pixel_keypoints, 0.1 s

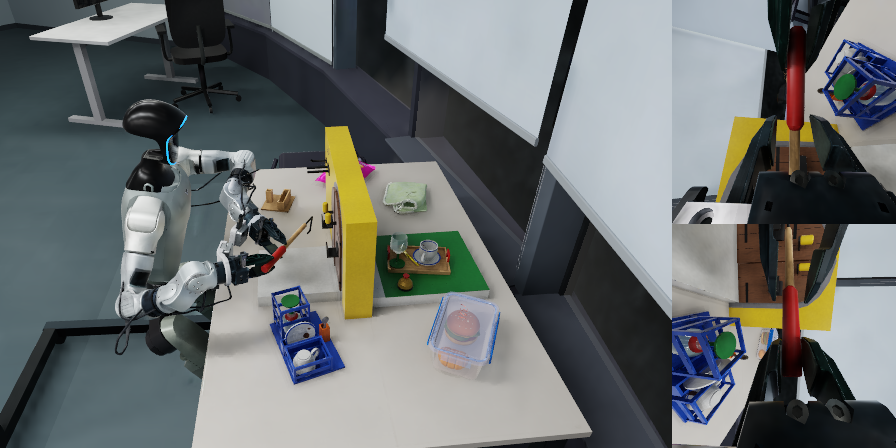R -151 89 1111, 86 -14 49, 16 -84 -52, 18. L -129 58 1163, 65 55 -53, -25 80 54, 35. Camera 909, 0 -82 -57

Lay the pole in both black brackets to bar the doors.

R383573500433563496435553504 L419497497446542489448533505
